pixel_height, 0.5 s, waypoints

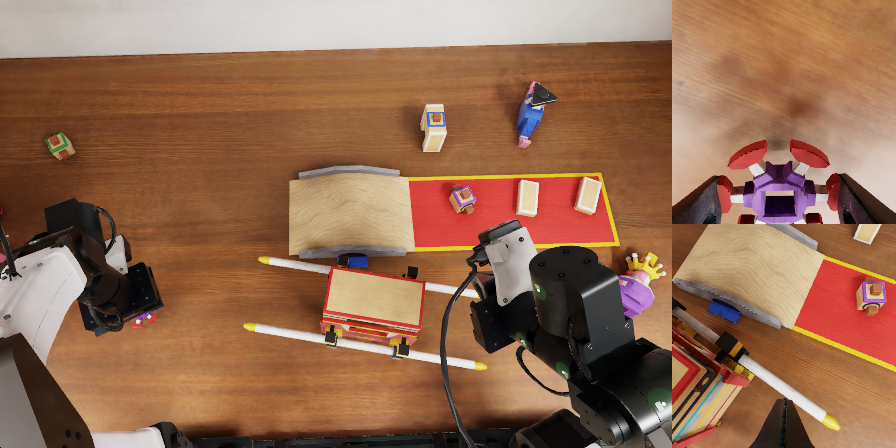R 180 587 154, -28 75 60, 91 0 42, 0. L -310 756 150, 1 100 -3, 90 0 43, 55. Camera 793, 0 93 36, 100 0 0

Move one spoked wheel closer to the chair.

R477281206498500500500 L141307039502499501459
